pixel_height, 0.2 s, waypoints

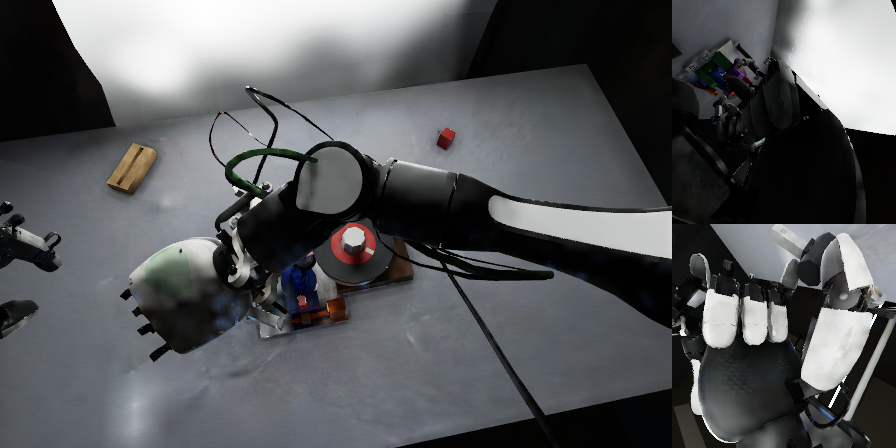R -131 484 134, 8 98 -18, 90 1 44, 27, tips 43 100 68, 46 47 73, 27 74 4, 40 74 -9, 51 73 -27. L -322 450 141, 67 74 -11, 42 -26 87, 34, tips 35 -103 70, 35 -43 71, 12 -75 5, 24 -77 -10, 38 -77 -26. Camera 640, 0 90 43, 100 0 0

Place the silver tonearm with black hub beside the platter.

R241276167501510500473 L035284190500500500506t500501500i500499500
